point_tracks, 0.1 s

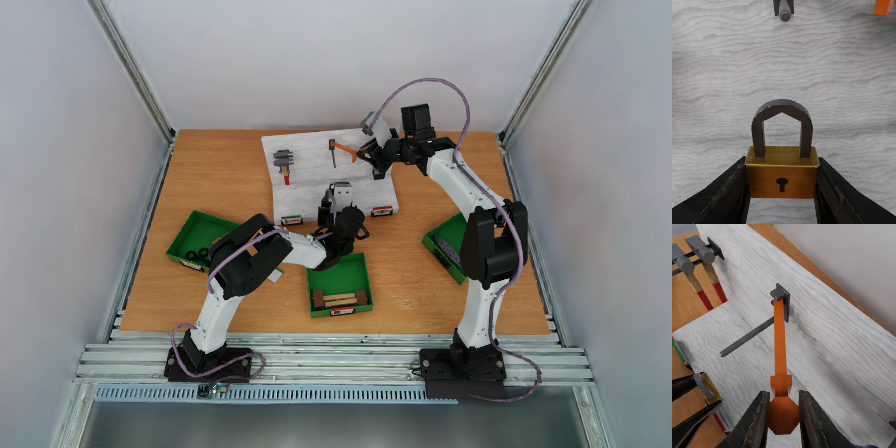R 70 -188 960, -69 -11 72, 56 -71 43, 18. L -7 -81 1024, -12 -74 66, 99 -3 14, 36. Camera 951, 1 -50 -86
0: (400.1, 150.4, 0.874)
1: (358.8, 156.6, 0.952)
2: (366.5, 147.3, 0.968)
10: (338.8, 227.2, 0.944)
11: (343.5, 194.9, 1.027)
12: (323.6, 195.2, 1.020)

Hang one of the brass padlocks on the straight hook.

10: (341.3, 217.0, 0.927)
11: (339.3, 181.8, 0.998)
12: (332.0, 182.4, 0.997)
